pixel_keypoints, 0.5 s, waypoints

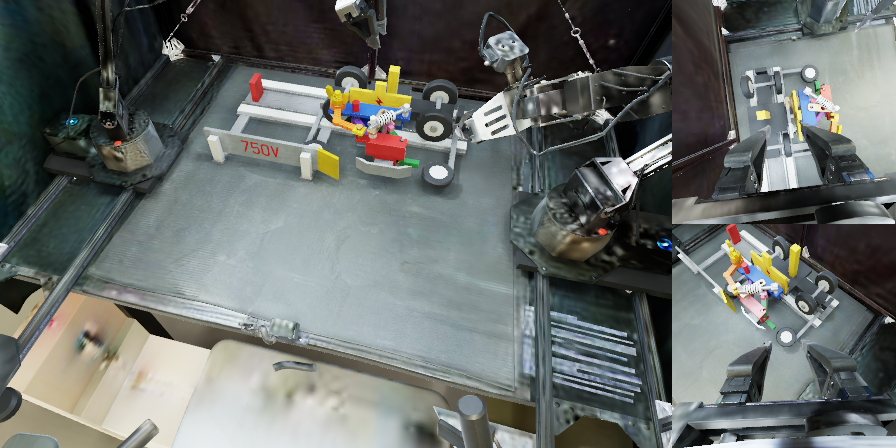R 238 -174 741, -35 -7 94, 86 -42 29, 44. L 85 -371 832, 52 62 59, -31 78 -54, 43. Camera 708, -1 -59 -81

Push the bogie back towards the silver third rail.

R686335499619362498649343500 L517178624544264610550239612
